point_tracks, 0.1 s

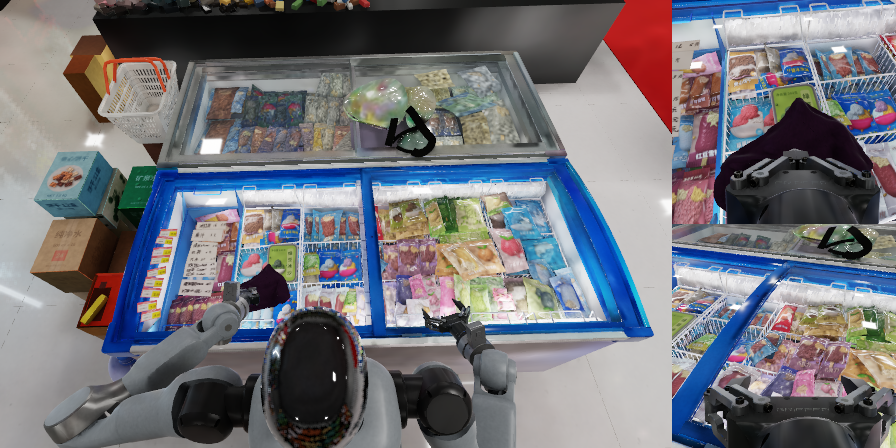R 321 254 1154, -22 -37 90, 95 -27 13, 102. L -280 222 1252, 9 -13 99, 99 9 -8, 0. Camera 1480, -2 -53 -85
0: (456.4, 326.9, 1.045)
1: (419.1, 309.2, 1.146)
2: (454.1, 297.8, 1.161)
10: (243.4, 299.9, 1.134)
11: (258.1, 288.5, 1.251)
12: (252.5, 287.9, 1.253)

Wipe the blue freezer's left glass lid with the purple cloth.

10: (245.3, 299.7, 1.139)
11: (259.7, 288.3, 1.257)
12: (254.1, 287.7, 1.259)
